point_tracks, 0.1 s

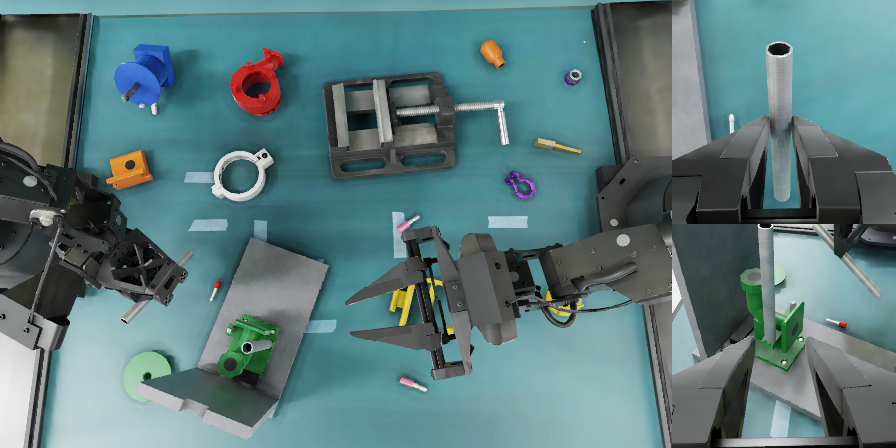R 25 100 491, -95 23 22, -18 -96 22, 28. L -242 86 589, 4 52 85, -90 -34 25, 12. Camera 673, -2 -23 -97
0: (471.4, 294.9, 0.464)
1: (363.0, 338.9, 0.485)
2: (354.6, 294.6, 0.496)
10: (105.1, 245.3, 0.487)
11: (139.2, 285.4, 0.593)
12: (158.8, 294.7, 0.585)

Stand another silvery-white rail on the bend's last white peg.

0: (471.4, 294.9, 0.464)
1: (363.1, 339.4, 0.485)
2: (354.5, 294.3, 0.496)
10: (120.0, 231.1, 0.478)
11: (151.5, 292.1, 0.570)
12: (165.0, 296.2, 0.565)
